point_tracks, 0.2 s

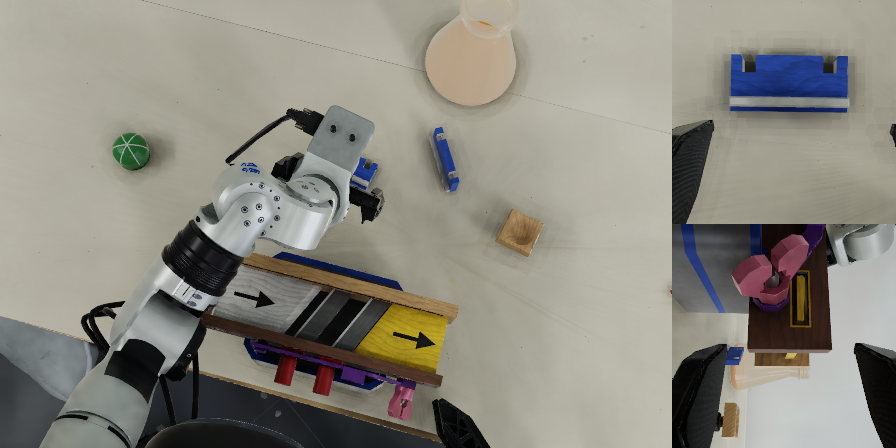R 103 177 815, -51 -84 19, -1 -22 -98, 58. L 3 -46 921, 25 -20 95, 89 43 -14, 81. Camera 918, 0 -25 -97
0: (514.3, 524.8, 0.792)
1: (439.8, 410.9, 0.853)
2: (449.3, 410.2, 0.777)
10: (307.3, 200.2, 0.807)
11: (380.9, 200.8, 0.914)
12: (296.7, 161.2, 0.929)

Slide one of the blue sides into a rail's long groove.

0: (514.0, 524.9, 0.792)
1: (439.5, 410.9, 0.853)
2: (449.2, 410.3, 0.777)
10: (308.3, 196.5, 0.824)
11: (379.5, 196.9, 0.931)
12: (295.7, 158.4, 0.944)
